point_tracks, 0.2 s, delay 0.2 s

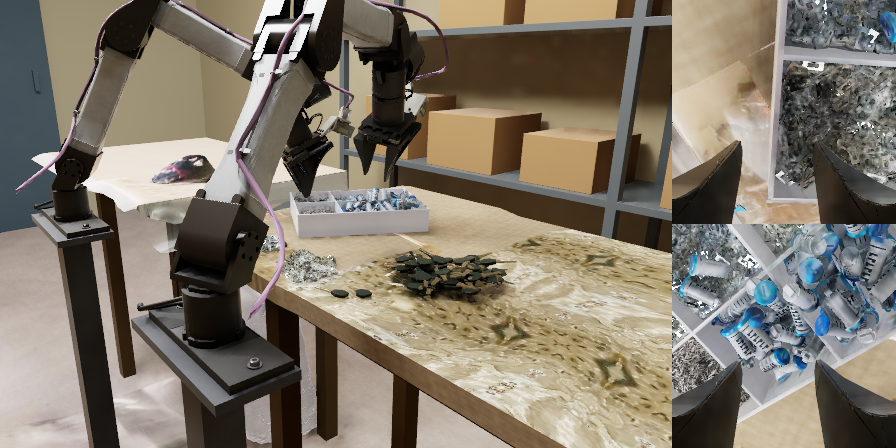R 78 -101 1009, 4 74 67, 85 33 -42, 39. L -62 -74 1125, 45 84 30, 22 22 -95, 39. Camera 310, 0 -96 -29
0: (378.5, 113.0, 0.929)
1: (363.9, 165.1, 1.022)
2: (392.0, 174.2, 0.997)
10: (278.4, 137.0, 1.089)
11: (308.7, 190.5, 1.097)
12: (303.9, 186.0, 1.153)

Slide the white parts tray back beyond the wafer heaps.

0: (416.0, 125.9, 0.975)
1: (390.1, 167.7, 1.074)
2: (419.2, 166.9, 1.079)
10: (278.4, 136.9, 1.089)
11: (308.8, 190.5, 1.097)
12: (303.9, 186.0, 1.153)
